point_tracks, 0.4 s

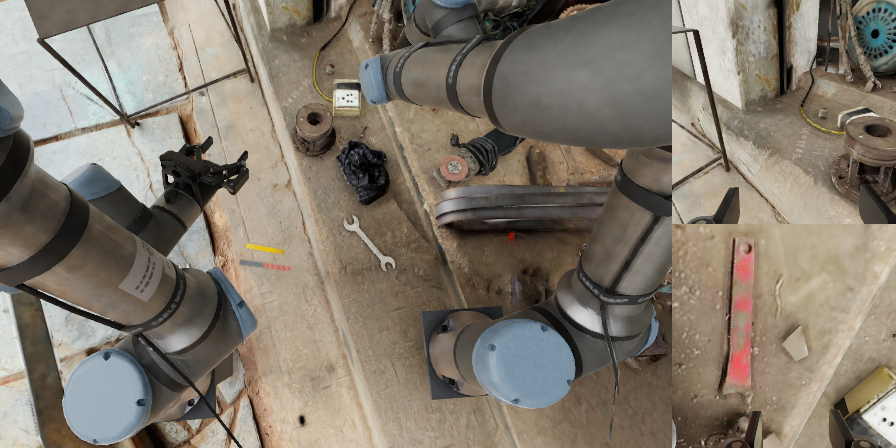R 152 -372 911, -12 4 99, -76 64 -12, 49. L -230 -165 809, 34 -73 59, 92 38 -6, 81. Camera 909, 4 -25 -97
0: (415.7, 44.3, 0.792)
1: (409.7, 61.5, 0.915)
2: (388.5, 78.4, 0.906)
10: (197.5, 184.6, 0.739)
11: (250.2, 155.7, 0.806)
12: (207.6, 138.2, 0.812)

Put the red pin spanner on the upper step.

0: (449.1, 58.6, 0.822)
1: (435.1, 70.9, 0.945)
2: (412.9, 83.6, 0.933)
10: (197.6, 184.7, 0.739)
11: (250.2, 155.8, 0.806)
12: (207.7, 138.3, 0.812)
